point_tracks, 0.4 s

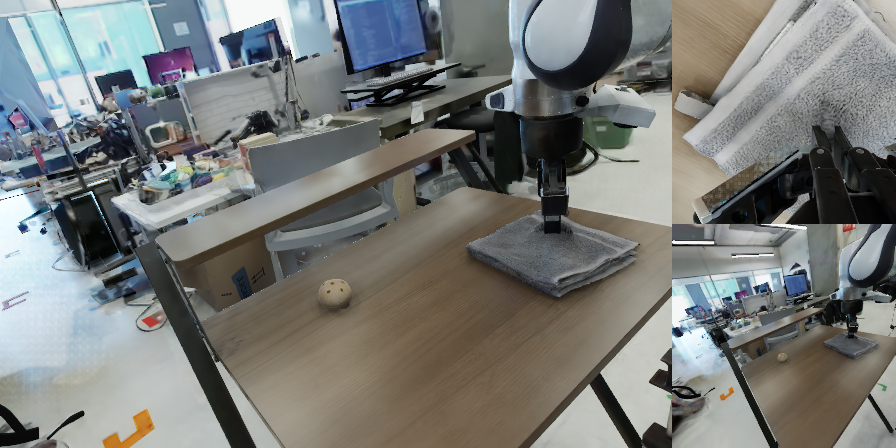R 317 1 614, 22 89 40, -36 45 -81, 9. Camera 358, -20 -89 -40
0: (551.0, 145.3, 0.566)
1: (552.0, 220.1, 0.625)
2: (553.1, 229.1, 0.602)

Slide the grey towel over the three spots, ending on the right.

0: (550.1, 145.6, 0.569)
1: (549.5, 221.9, 0.625)
2: (550.4, 227.9, 0.608)
